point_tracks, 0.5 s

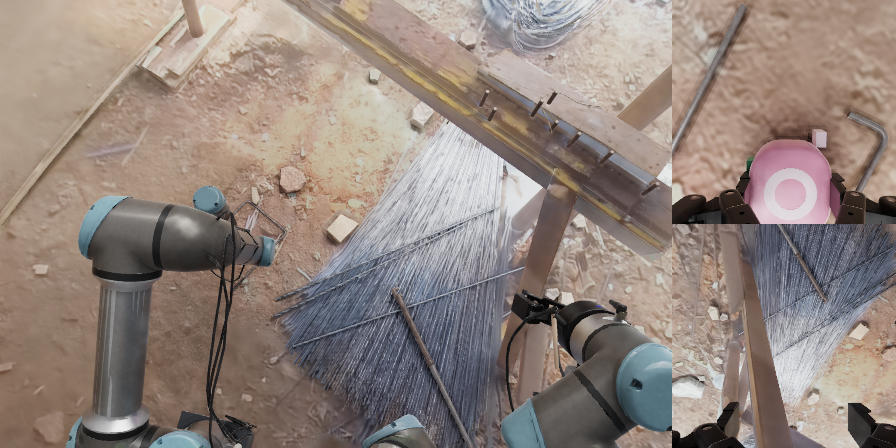R 339 122 798, 7 -14 99, -98 -19 5, 87. L -320 47 1563, 0 35 94, -97 -23 8, 63. Camera 1506, 0 -35 -94
0: (583.1, 327.5, 0.680)
1: (586.4, 308.5, 0.796)
2: (518.1, 295.1, 0.801)
10: (223.9, 225.7, 1.450)
11: (219.0, 236.1, 1.566)
12: (244.9, 242.3, 1.559)

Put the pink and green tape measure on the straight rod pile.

10: (220.9, 220.1, 1.412)
11: (222.5, 232.6, 1.526)
12: (236.3, 236.0, 1.523)
